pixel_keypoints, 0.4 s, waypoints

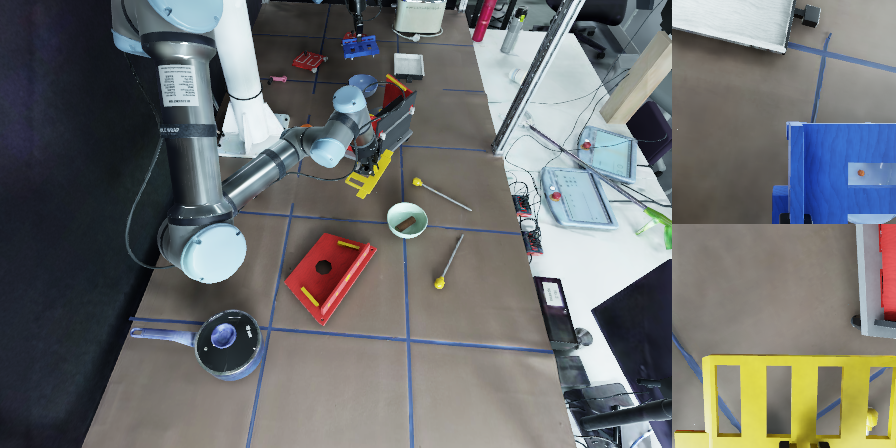R 117 -172 1133, 28 42 86, 53 -82 22, 22. L 101 -815 1578, 10 67 73, 9 73 -68, 9. Camera 1024, 1 -57 -82

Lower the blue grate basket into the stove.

R534320454544350468549342455 L517176449517225418517226416
